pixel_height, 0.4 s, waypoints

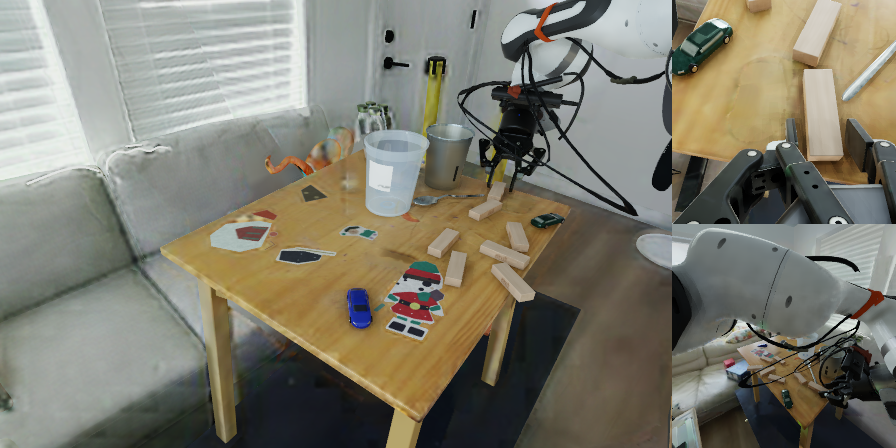R 353 403 831, -34 67 -66, -89 1 46, 42. Camera 420, 0 52 85, 100 0 0

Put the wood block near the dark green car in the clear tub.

R500182019500500500500
